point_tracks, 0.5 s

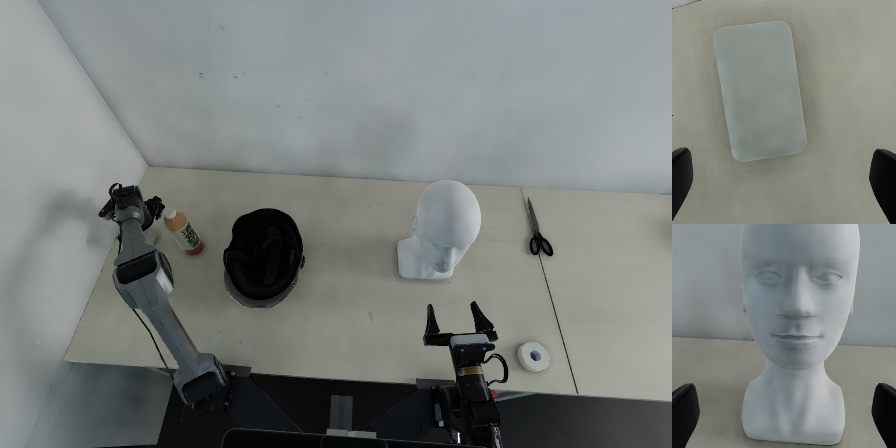R 276 201 823, -6 -83 56, 100 -4 5, 98. L -584 14 1068, -27 36 89, 40 -80 44, 98. Camera 1012, 2 -52 -86
0: (466.3, 361.9, 0.756)
1: (428.1, 310.0, 0.820)
2: (477.1, 307.5, 0.826)
10: (136.5, 213.3, 0.961)
11: (158.1, 213.2, 1.094)
12: (133.4, 244.4, 1.042)

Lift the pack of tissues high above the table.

10: (136.5, 219.0, 0.987)
11: (155.3, 220.2, 1.118)
12: (134.9, 249.0, 1.067)
